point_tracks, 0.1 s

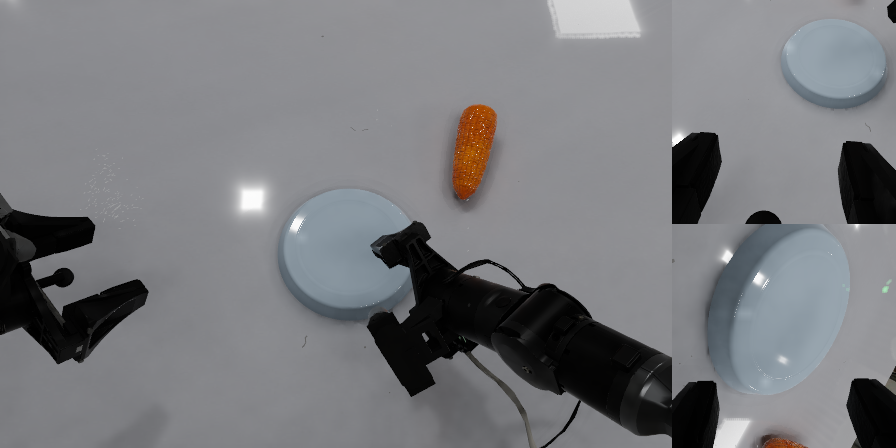R 78 65 637, -41 -11 91, -49 -81 -32, 77. L -216 37 515, 61 -25 75, 68 65 -34, 68. Camera 694, 0 -45 -89
0: (469.6, 306.5, 0.529)
1: (423.0, 312.9, 0.653)
2: (384.7, 247.4, 0.622)
10: (-41.4, 311.5, 0.426)
11: (130.1, 296.6, 0.500)
12: (78.9, 232.4, 0.530)

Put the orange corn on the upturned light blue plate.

0: (473.3, 306.3, 0.522)
1: (431.2, 321.6, 0.645)
2: (389.9, 253.8, 0.622)
10: (-41.4, 311.5, 0.426)
11: (130.5, 297.2, 0.500)
12: (78.6, 232.1, 0.531)
